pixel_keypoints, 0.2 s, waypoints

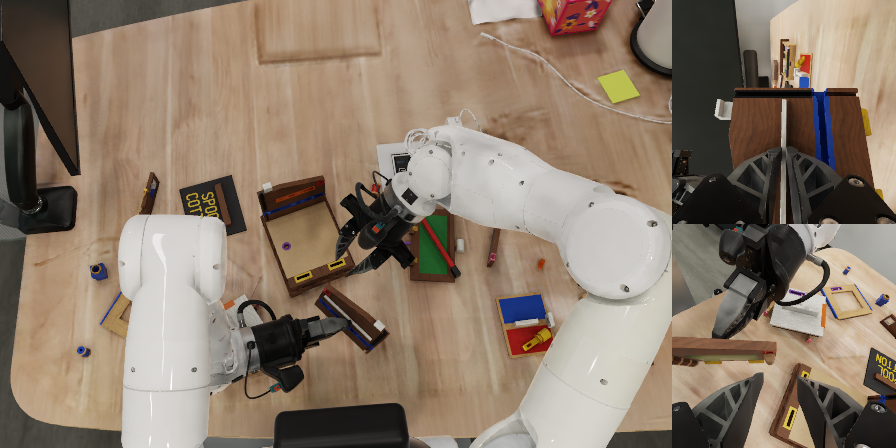R 22 61 1018, -53 61 59, -69 -71 11, 27. L 13 168 1037, 93 -19 32, -22 42 88, 4. Camera 1169, -1 -40 -91

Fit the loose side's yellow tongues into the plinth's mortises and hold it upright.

R546496504516575503497550502 L433666502499641496501637500
